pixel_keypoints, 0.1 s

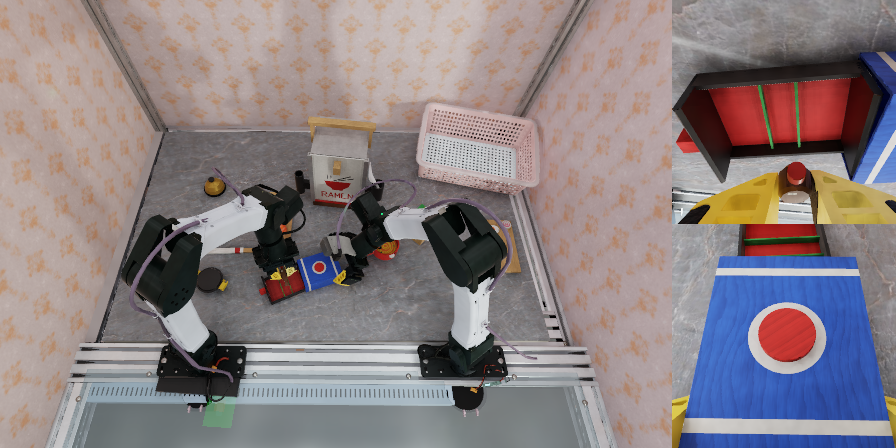R -9 110 992, -73 54 42, -33 -81 48, 78. L -132 123 935, 12 70 71, 94 -32 15, 15. Camera 939, 1 -50 -86

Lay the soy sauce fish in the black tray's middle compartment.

R531527500502584502492541498 L436529503452572504442578505
